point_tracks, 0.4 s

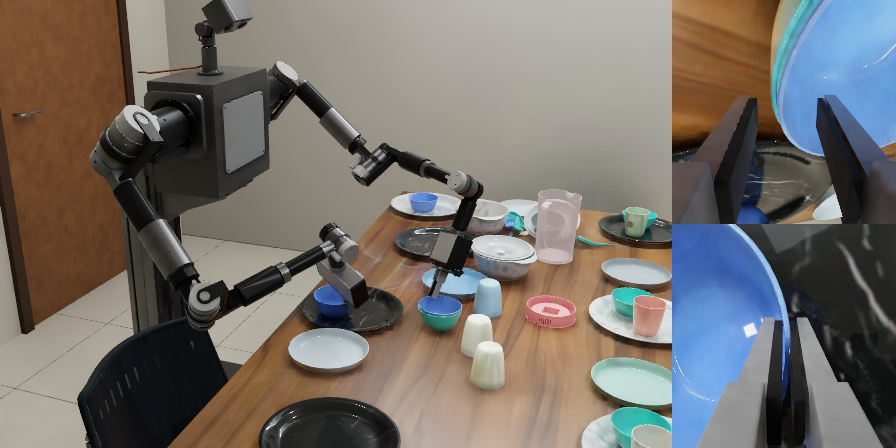R 31 207 1926, 15 64 76, 61 54 -58, 2. L 257 182 1949, -37 93 -1, 17 6 -98, 22. Camera 907, 0 -94 -34
0: (341.1, 276.7, 1.836)
1: (345.2, 300.9, 1.933)
2: (350.5, 306.0, 1.920)
10: (450.2, 250.7, 1.950)
11: (436.0, 294.3, 1.928)
12: (431.1, 291.9, 1.970)

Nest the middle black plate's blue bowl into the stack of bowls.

0: (341.0, 273.6, 1.833)
1: (345.4, 298.3, 1.929)
2: (350.2, 302.9, 1.918)
10: (451.6, 247.0, 1.950)
11: (437.4, 290.5, 1.929)
12: (432.6, 288.2, 1.970)
